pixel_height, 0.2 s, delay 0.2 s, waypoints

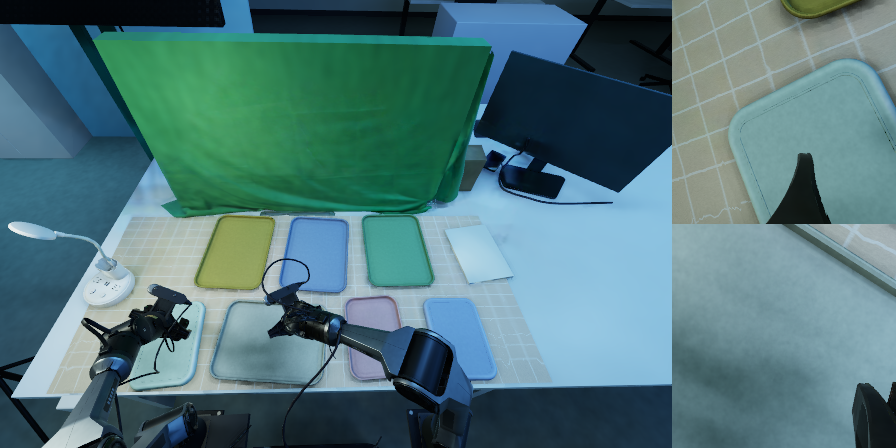R -102 792 288, -19 93 31, 88 2 48, 10. L -423 765 283, -14 86 48, 91 30 -27, 60. Camera 870, 2 78 63, 100 -2 0

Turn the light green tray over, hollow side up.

R268319083503469507496 L165321093489489488499
